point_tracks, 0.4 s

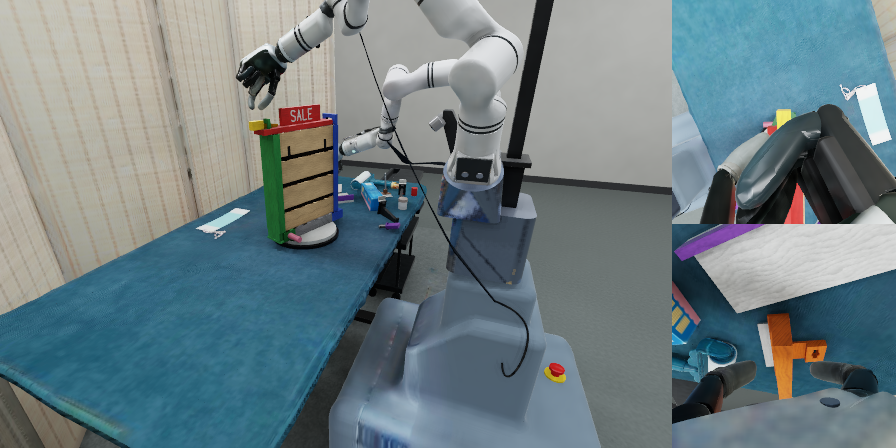R -23 -216 1443, 7 58 81, -100 2 7, 47, tips -4 88 130, -14 128 152, -15 87 76, -34 79 72, -51 80 66. L -200 -295 875, -16 97 20, -72 -26 64, 28, tips 2 92 123, 21 120 149, 21 87 84, 37 78 73, 54 80 67. Camera 486, -1 -92 -40
0: (327.9, 150.5, 1.346)
1: (338.6, 171.9, 1.441)
2: (322.4, 172.4, 1.446)
3: (-0.004, 0.088, 0.130)
4: (-0.014, 0.128, 0.152)
5: (-0.015, 0.087, 0.076)
6: (-0.034, 0.079, 0.072)
7: (-0.051, 0.080, 0.066)
10: (262.4, 56.6, 0.851)
11: (251.3, 106.8, 0.891)
12: (262.3, 107.6, 0.860)
13: (0.002, 0.092, 0.123)
14: (0.021, 0.120, 0.149)
15: (0.021, 0.087, 0.084)
16: (0.037, 0.078, 0.073)
17: (0.054, 0.080, 0.067)

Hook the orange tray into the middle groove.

0: (327.5, 154.9, 1.351)
1: (338.2, 172.7, 1.455)
2: (323.2, 173.7, 1.459)
3: (-0.004, 0.088, 0.131)
10: (262.4, 56.6, 0.851)
11: (250.6, 106.7, 0.893)
12: (263.0, 107.6, 0.858)
13: (0.002, 0.093, 0.122)
16: (0.037, 0.078, 0.072)
